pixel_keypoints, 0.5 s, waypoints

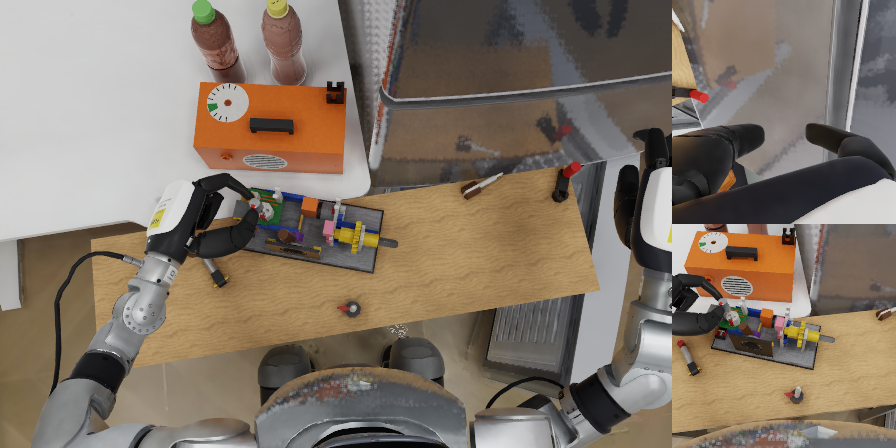R 374 -86 643, 1 -66 75, -4 -75 -65, 36, tips -19 97 190, -19 146 197, -18 100 111, -38 101 108, -57 106 101. L -130 -30 805, 90 -18 40, -24 -96 11, 14, tips 10 106 187, 12 136 192, 12 102 112, 31 108 109, 49 113 101. Camera 891, 0 -21 -98

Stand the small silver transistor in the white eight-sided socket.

R845489500789426502806365498t500502499i500500500m500500500r500500500l500500500 L343489504420460500423478503t500499501m500500500
